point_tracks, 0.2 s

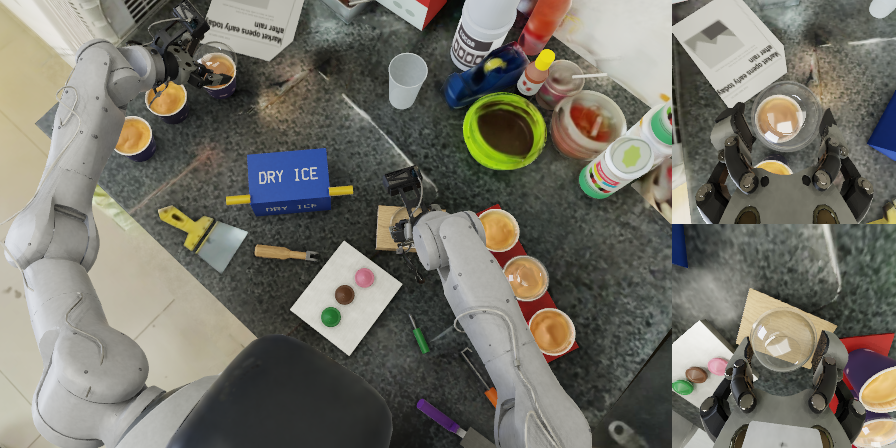R 155 1 1161, -11 -11 99, 95 -31 8, 86. L -252 -335 1186, 59 -30 75, 64 74 -21, 91. Camera 1174, 0 -26 -97
0: (428.8, 231.4, 1.042)
1: (387.8, 232.5, 1.157)
2: (437.1, 216.4, 1.165)
10: (166.7, 67.0, 1.096)
11: (229.9, 80.4, 1.175)
12: (198.0, 43.5, 1.198)

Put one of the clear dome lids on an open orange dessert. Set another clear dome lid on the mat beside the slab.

0: (428.8, 231.5, 1.043)
1: (389.2, 232.0, 1.157)
2: (435.6, 216.8, 1.165)
10: (164.8, 66.6, 1.104)
11: (226.6, 77.9, 1.184)
12: (196.3, 43.9, 1.205)
